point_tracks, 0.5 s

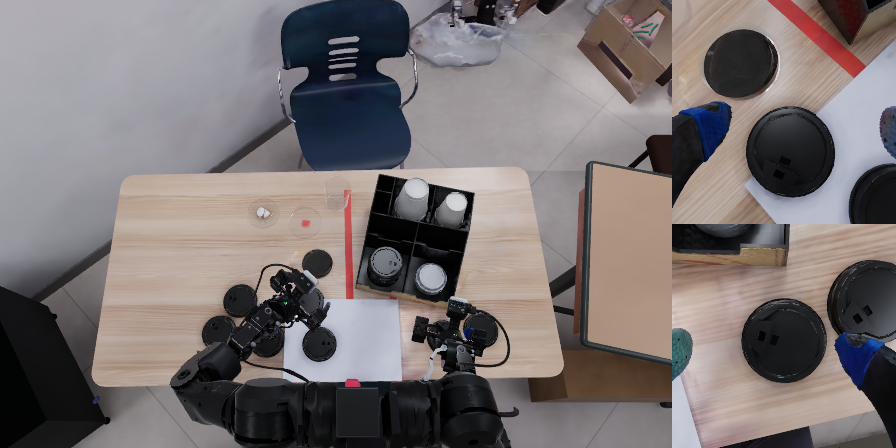R 269 252 1207, 10 -11 99, 98 19 -8, 94. L -56 169 1237, 52 -22 83, 70 66 -27, 93. Camera 1293, 0 -38 -92
0: (451.8, 343.6, 1.088)
1: (422.4, 321.7, 1.211)
2: (468.5, 331.4, 1.202)
10: (285.0, 308.1, 1.137)
11: (329.5, 306.8, 1.222)
12: (298.6, 275.7, 1.252)

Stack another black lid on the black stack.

0: (451.8, 343.6, 1.088)
1: (422.4, 321.7, 1.211)
2: (468.7, 331.5, 1.202)
10: (280.5, 311.6, 1.151)
11: (324.8, 310.4, 1.235)
12: (293.8, 279.2, 1.266)
